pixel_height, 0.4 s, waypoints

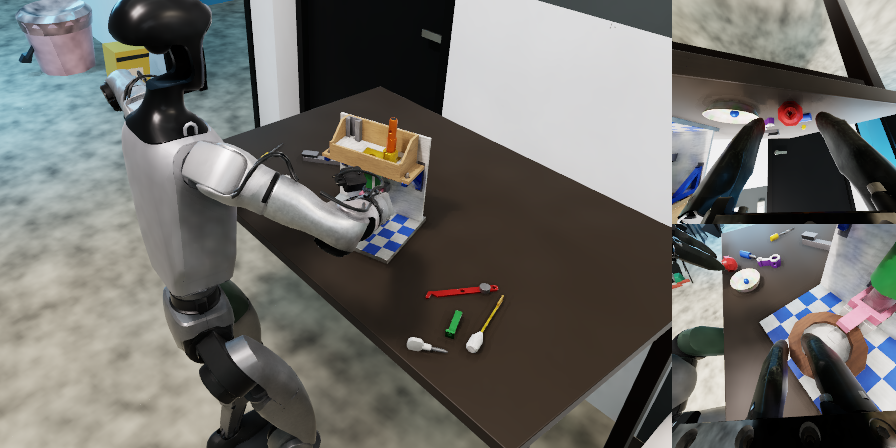R 13 722 985, -35 63 70, 88 -3 47, 15. L -247 744 1128, 36 74 56, -84 0 54, 55. Camera 783, 0 60 80, 100 0 0

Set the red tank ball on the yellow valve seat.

R342220058497499501485 L231189026501499499501
